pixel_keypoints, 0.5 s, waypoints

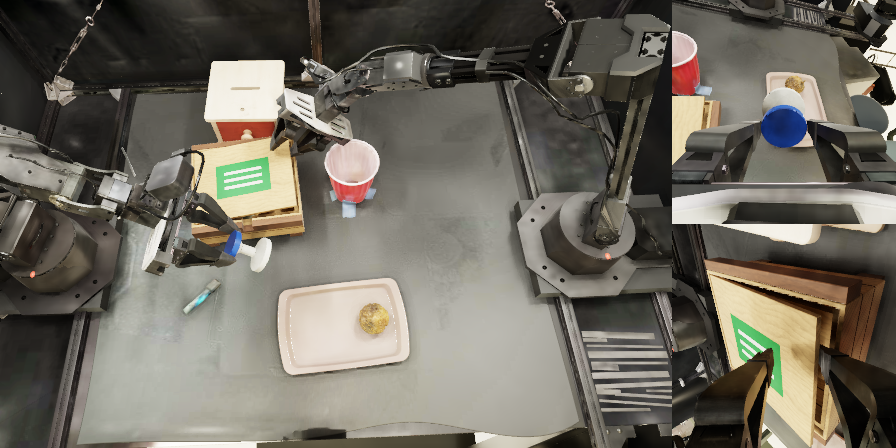R -97 -138 843, -69 39 61, 71 22 67, 34. L -155 30 676, 83 34 44, 0 79 -61, 44. Camera 818, -1 -43 -90

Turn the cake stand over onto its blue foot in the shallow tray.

R495334496437377494462394499 L319484501404529449411486435
